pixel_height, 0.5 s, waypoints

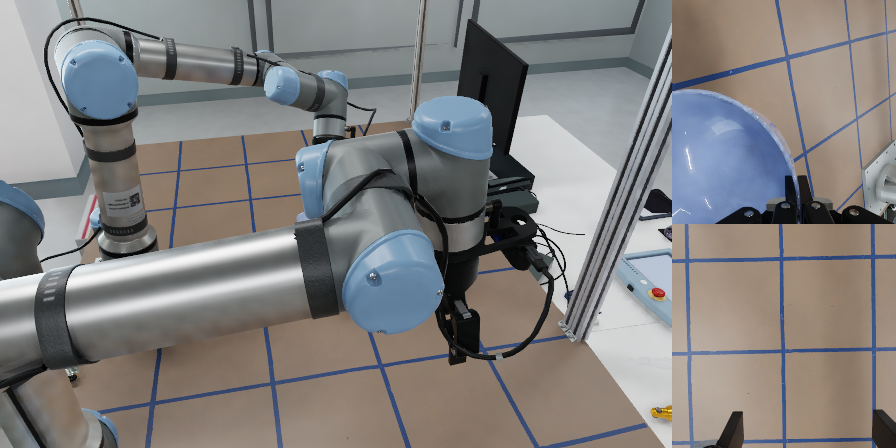R 142 520 458, 10 100 1, 19 -1 -98, 88. L -25 663 934, -4 77 -64, -4 -64 -77, 3. Camera 915, 0 59 81, 100 0 0

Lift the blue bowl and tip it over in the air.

L323237252433526510497
